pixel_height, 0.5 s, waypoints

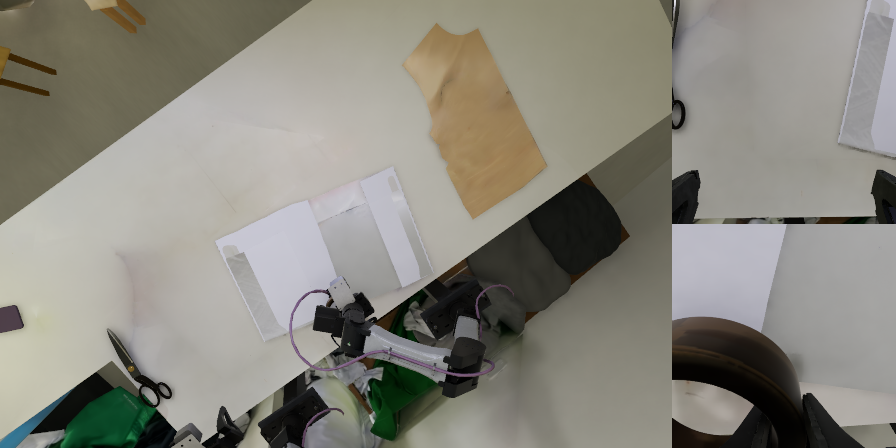R 149 1090 -408, 11 99 -6, 82 -6 57, 15. L -220 858 -603, -24 89 39, 82 -3 57, 90. Camera 1159, 9 98 -16, 100 -9 0

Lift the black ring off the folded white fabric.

R337325095507503511485
